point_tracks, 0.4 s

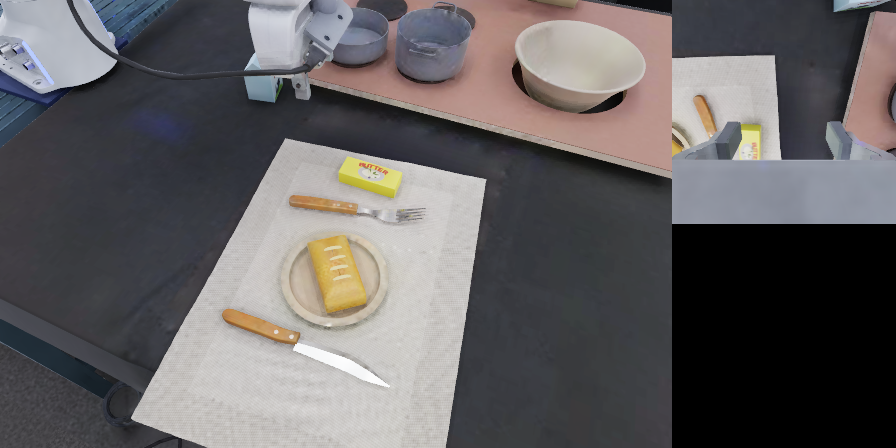R -29 -206 580, 8 60 80, 33 -77 55, 75. Camera 481, -2 -58 -81
0: (301.4, -25.8, 0.485)
1: (301.3, 90.7, 0.554)
2: (326.7, 49.7, 0.606)

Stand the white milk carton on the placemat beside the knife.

0: (270.9, -37.0, 0.511)
1: (279.3, 76.3, 0.579)
2: (303.4, 37.4, 0.632)
